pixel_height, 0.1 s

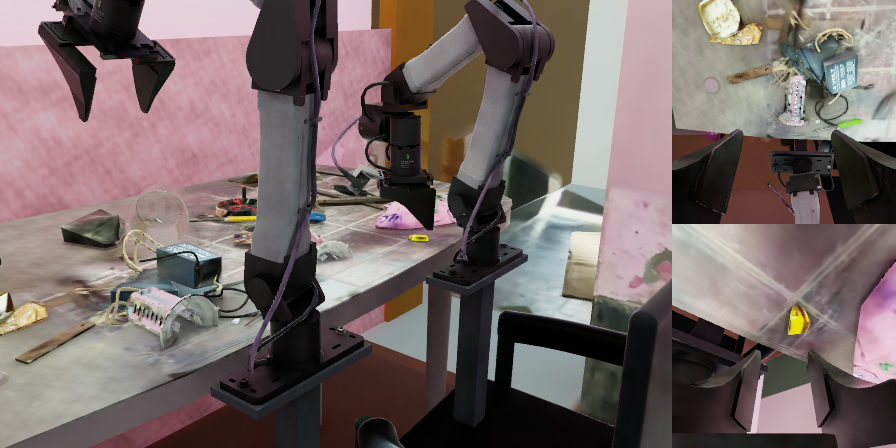R 166 398 1291, 2 100 -4, -1 4 100, 47. L -292 134 944, -38 87 30, 64 2 77, 87. Camera 443, 0 30 95, 100 0 0

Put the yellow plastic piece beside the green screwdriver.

R420228024503504502499
